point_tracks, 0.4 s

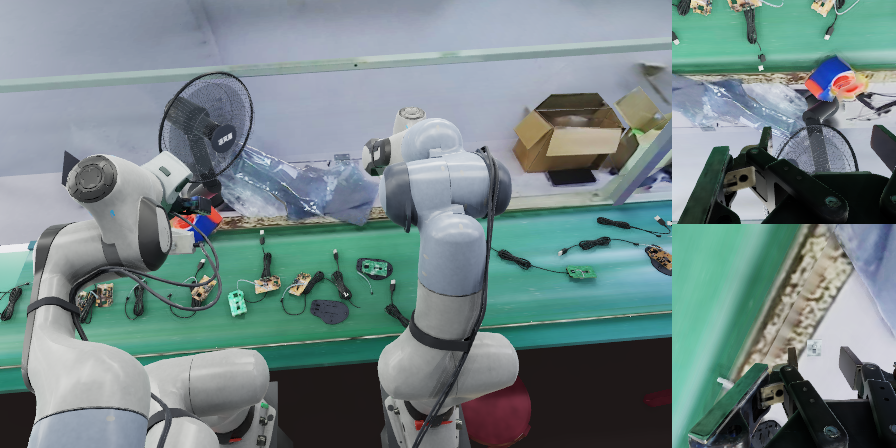R 210 -96 1337, 3 57 82, -54 -68 49, 43. L -336 -26 888, -1 11 99, -100 6 -2, 88. Camera 1113, -3 -56 -82
0: (403.2, 170.5, 1.239)
1: (405.4, 201.4, 1.321)
2: (393.5, 189.1, 1.353)
10: (160.7, 203.8, 0.769)
11: (158.7, 213.8, 0.887)
12: (208.1, 210.8, 0.889)

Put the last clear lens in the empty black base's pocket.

0: (405.0, 171.8, 1.257)
1: (406.8, 202.1, 1.340)
2: (395.2, 189.9, 1.371)
